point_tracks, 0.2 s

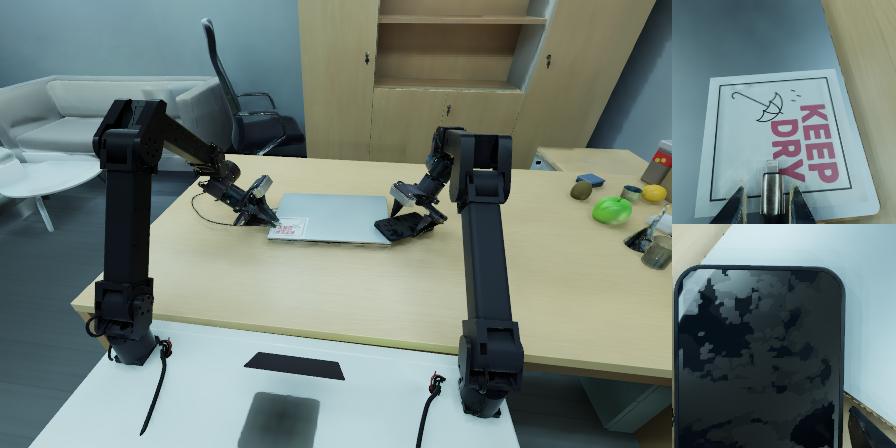R 185 -2 856, -49 79 36, -51 -60 62, 88. L -171 -6 862, 82 53 23, -15 58 -80, 22. Camera 532, 0 -81 -59
0: (431.1, 186.4, 0.813)
1: (417.7, 235.8, 0.822)
2: (392.1, 212.0, 0.889)
10: (234.2, 197.4, 0.835)
11: (270.9, 226.2, 0.845)
12: (275.7, 217.3, 0.879)

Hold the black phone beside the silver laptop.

0: (430.8, 187.0, 0.815)
1: (417.6, 236.3, 0.823)
2: (392.0, 212.7, 0.891)
10: (234.4, 198.5, 0.836)
11: (270.7, 227.6, 0.846)
12: (275.5, 219.0, 0.880)
